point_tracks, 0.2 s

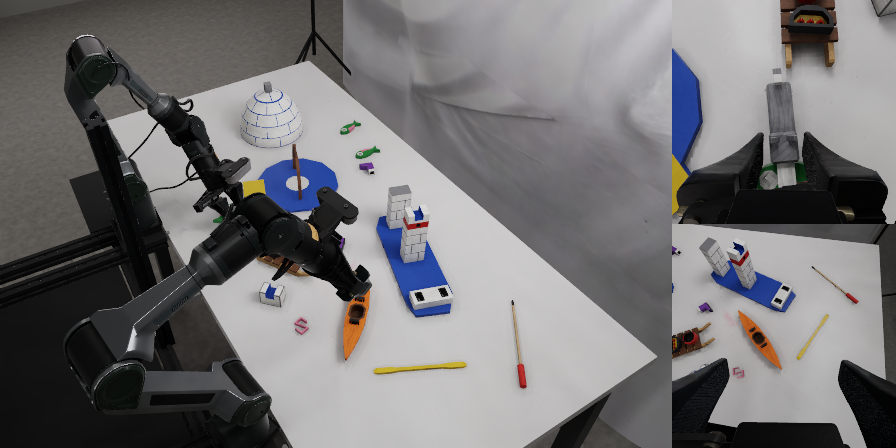R 11 69 965, 46 32 83, 64 53 -56, 100. L -234 -26 1422, 41 81 42, -51 59 -63, 36. Camera 1009, 0 -73 -69
0: (304.8, 245.6, 0.866)
1: (319.0, 246.8, 0.999)
2: (368.1, 290.1, 0.932)
10: (209.6, 169.0, 1.371)
11: (227.8, 219.7, 1.404)
12: (242.5, 205.9, 1.440)

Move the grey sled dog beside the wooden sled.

0: (304.9, 245.5, 0.865)
1: (319.2, 246.9, 0.998)
2: (368.3, 290.1, 0.932)
10: (207.9, 163.6, 1.364)
11: (226.9, 214.5, 1.397)
12: (241.9, 200.2, 1.433)
